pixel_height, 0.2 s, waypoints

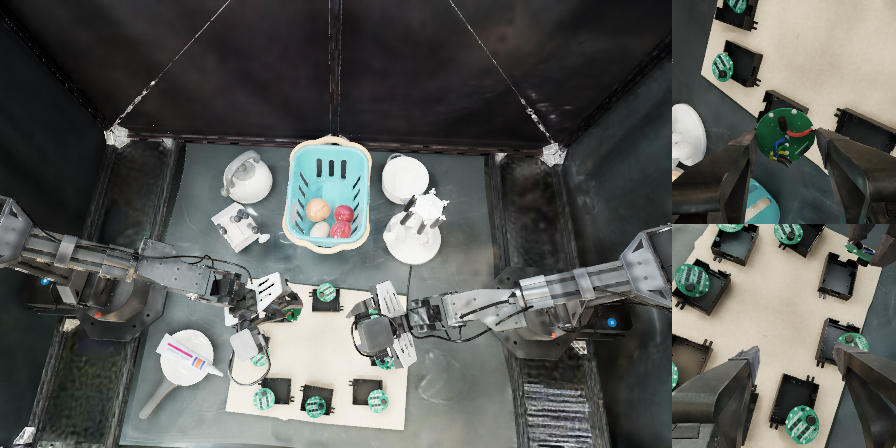R 46 805 74, -70 71 -10, -31 -18 93, 54. L -85 825 119, 61 78 -11, -76 55 -34, 41. Camera 959, 1 94 34, 100 -1 0

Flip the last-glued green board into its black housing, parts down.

R354332155500499500500 L287308117498492521489
